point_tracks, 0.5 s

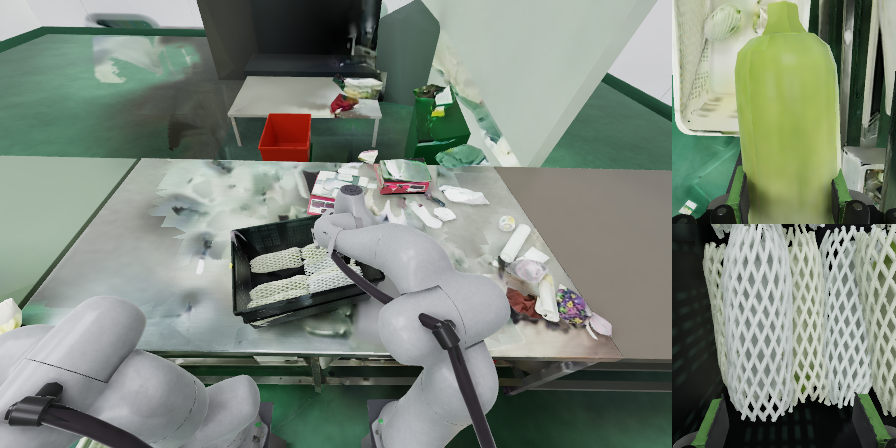R 14 125 1057, -10 67 74, -26 -73 63, 88. L -745 531 849, -14 62 77, -2 -78 62, 56. Camera 1099, 2 -67 -74
0: (343.1, 236.5, 0.968)
1: (343.2, 267.4, 1.023)
2: (336.0, 245.2, 1.090)
10: (76.6, 386.7, 0.756)
11: (105.8, 378.7, 0.873)
12: (93.0, 407.0, 0.826)

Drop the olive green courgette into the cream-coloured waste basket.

0: (342.7, 236.3, 0.967)
1: (342.4, 267.8, 1.019)
2: (335.0, 245.9, 1.088)
10: (84.5, 414.4, 0.829)
11: (106.4, 412.4, 0.931)
12: (99.4, 425.6, 0.906)
